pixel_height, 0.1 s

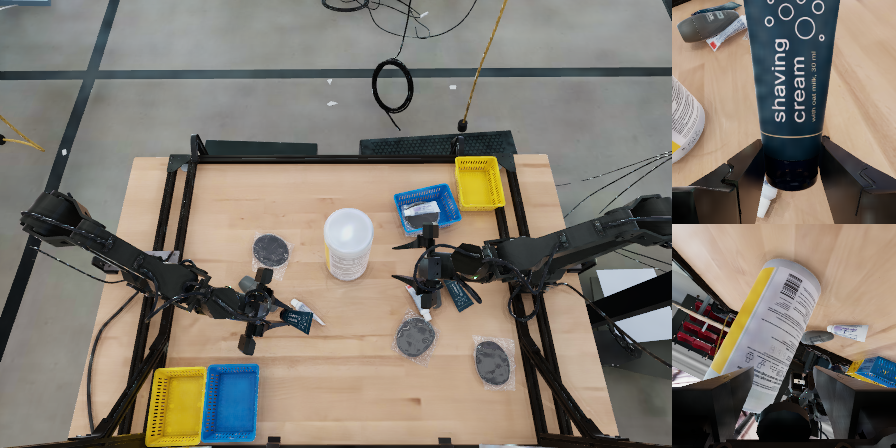R 134 860 288, -86 46 23, -2 41 -91, 56. L -114 906 180, 84 54 -5, -22 24 -95, 28. Camera 1011, 0 91 41, 100 0 0

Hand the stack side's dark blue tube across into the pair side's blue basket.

R385280161487495525501 L294318117491495479472
